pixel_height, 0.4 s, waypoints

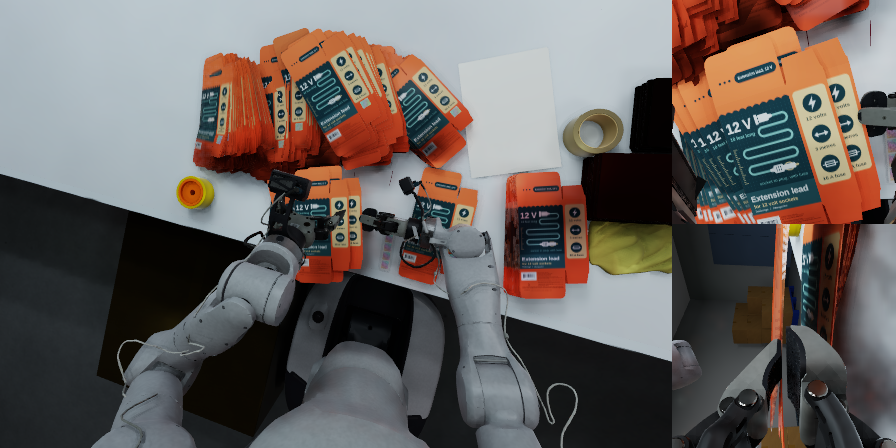R -72 776 -5, -97 9 22, 11 99 8, 2. L -161 634 29, 16 79 59, 96 0 -26, 120. Camera 859, -18 98 -2, 98 18 0

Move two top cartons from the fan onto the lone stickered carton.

R428226086496513489498 L314203224500500500501
